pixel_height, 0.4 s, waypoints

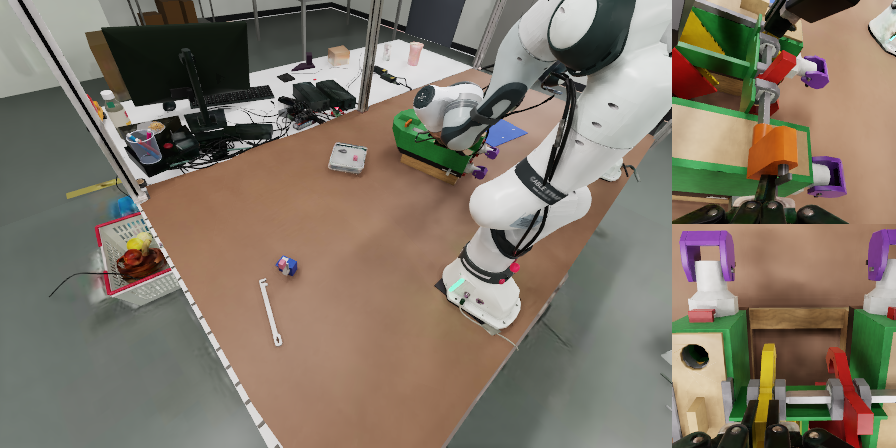R 593 561 1076, -11 99 9, -58 2 -82, 10. L 497 581 935, 65 67 36, 73 -43 -53, 0. Camera 752, 5 74 67, 100 -7 0

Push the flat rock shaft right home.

R473127191500500500490 L458148169500499501501
